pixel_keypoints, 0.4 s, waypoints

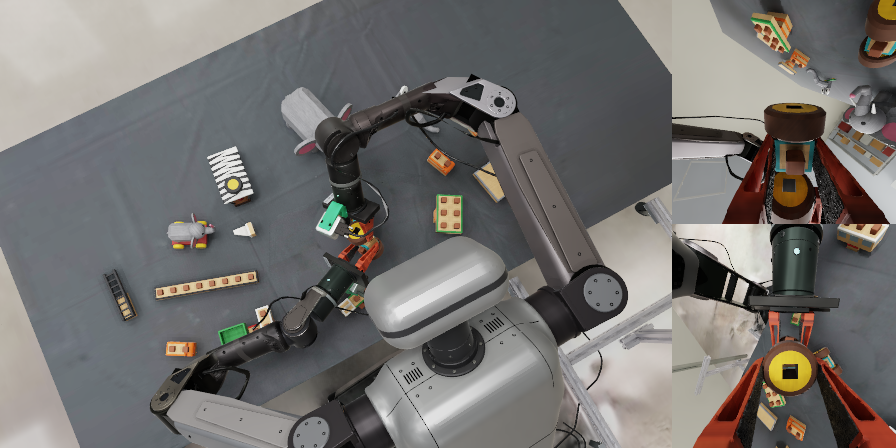R 46 12 1057, 18 72 67, -76 -33 56, 51. L 68 42 1108, 61 -72 33, -74 -36 56, 31. Camera 1281, 0 -21 -98

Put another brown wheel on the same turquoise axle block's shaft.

R514442503534516505512502499 L497592500524524497538534503
